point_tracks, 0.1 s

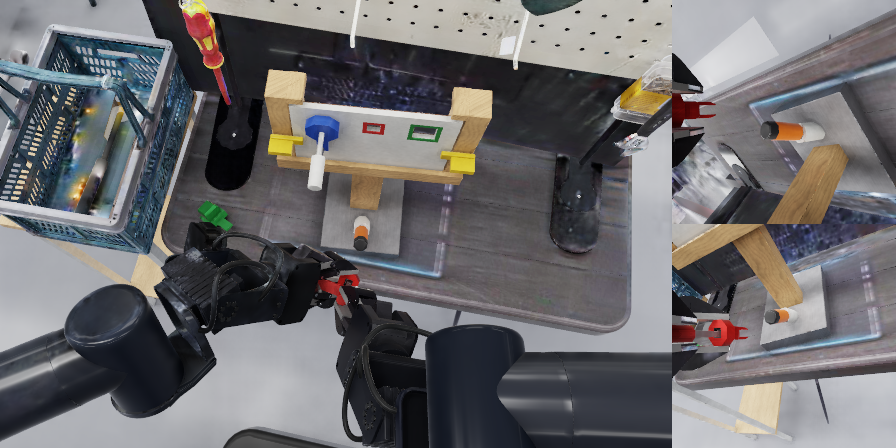R 17 93 656, -24 -35 90, -32 91 27, 14. L 6 70 716, 67 2 74, 31 -91 -26, 26. Camera 857, 0 -33 -94
0: (382.2, 361.2, 0.547)
1: (354.8, 290.1, 0.651)
2: (345.4, 314.9, 0.660)
10: (270.3, 284.4, 0.627)
11: (346.6, 262.7, 0.709)
12: (335.4, 294.1, 0.722)

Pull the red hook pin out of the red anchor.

0: (382.1, 361.6, 0.544)
1: (352.1, 295.0, 0.649)
2: (346.4, 310.0, 0.655)
10: (269.9, 284.3, 0.626)
11: (344.7, 266.7, 0.711)
12: (336.6, 289.6, 0.720)
